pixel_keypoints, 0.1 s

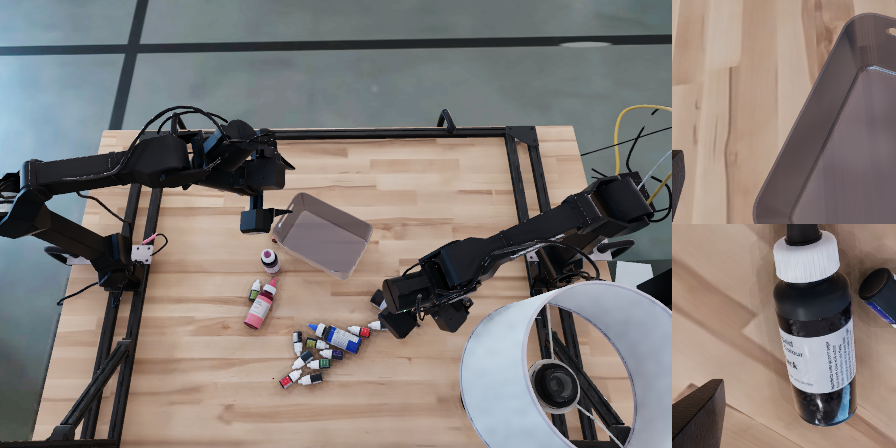R 145 154 950, -21 34 92, -70 60 -38, 58. L -93 -66 902, 68 13 72, -3 99 -15, 80. Camera 1027, -2 -40 -91

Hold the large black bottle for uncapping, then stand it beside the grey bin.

R592597501581596501559633504 L403428502452485504455410503
